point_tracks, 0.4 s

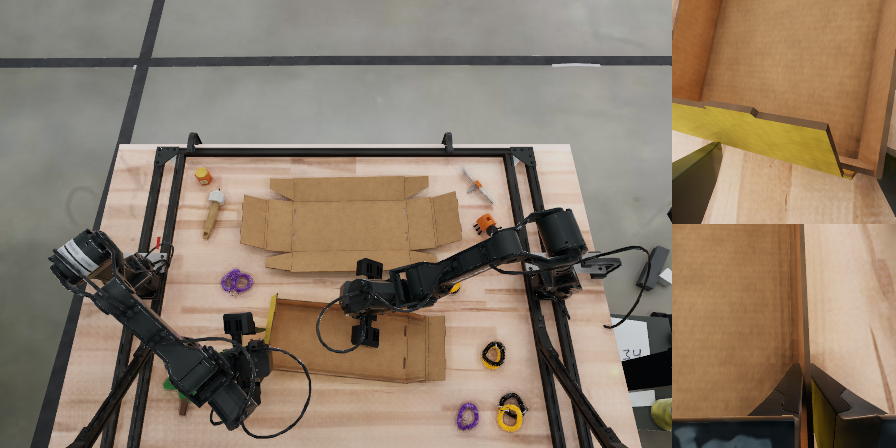R 28 190 1035, -57 28 77, 9 -91 40, 2. L -159 272 976, 44 1 90, 11 99 -6, 80. Camera 1047, -1 -41 -91
0: (382.8, 299.3, 0.943)
1: (348.1, 312.3, 1.030)
2: (348.9, 302.6, 1.039)
10: (225.5, 366.0, 0.868)
11: (264.4, 374.3, 0.973)
12: (259.9, 327.1, 0.979)

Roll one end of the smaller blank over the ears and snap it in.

0: (382.8, 299.3, 0.943)
1: (348.1, 311.9, 1.031)
2: (348.8, 303.1, 1.039)
10: (241.4, 367.2, 0.863)
11: (274.4, 374.9, 0.973)
12: (269.8, 327.8, 0.978)
